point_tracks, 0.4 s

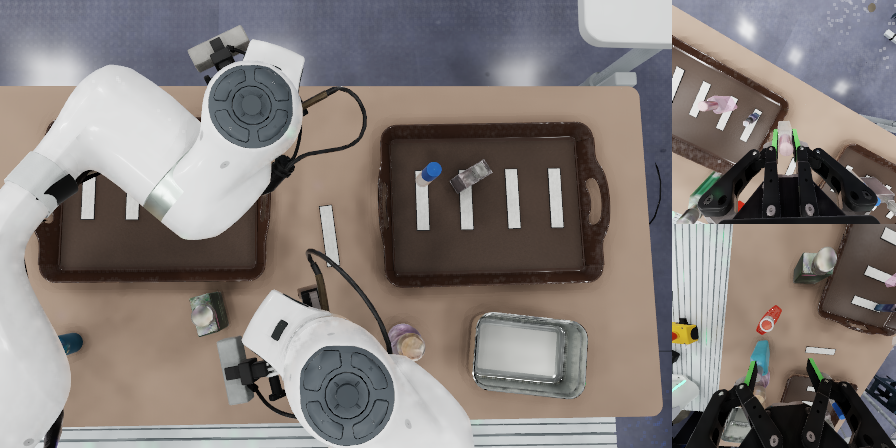R -26 161 682, -14 13 98, -26 -96 9, 84. L -114 -140 727, -16 -13 98, 87 -49 8, 25. Camera 854, 3 -10 -99
0: (328.6, 347.6, 0.565)
1: (327.1, 373.8, 0.678)
2: (308.3, 301.6, 0.687)
10: (261.3, 126.0, 0.609)
11: (273.9, 124.3, 0.728)
12: (247.5, 138.4, 0.725)

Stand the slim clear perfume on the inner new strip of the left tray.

0: (285.2, 338.7, 0.566)
1: (286.7, 367.7, 0.677)
2: (268.6, 295.7, 0.687)
10: (218.1, 125.0, 0.583)
11: (229.8, 127.6, 0.701)
12: (217.7, 134.8, 0.700)
